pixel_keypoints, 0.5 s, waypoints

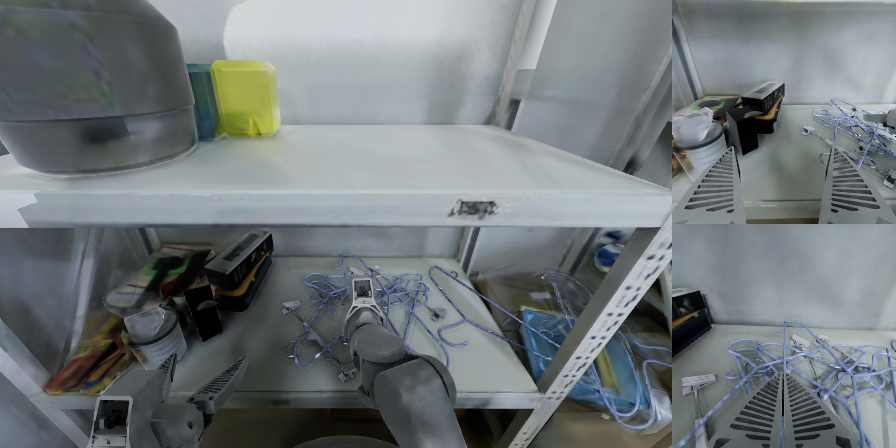R 39 197 721, -8 -1 100, 100 -4 8, 0. L -228 246 487, 1 -14 99, 100 1 -1, 119. Base. Camera 617, 0 -87 -50

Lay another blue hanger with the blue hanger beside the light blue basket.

R532708274513677313533674316 L332787500413704500335703500
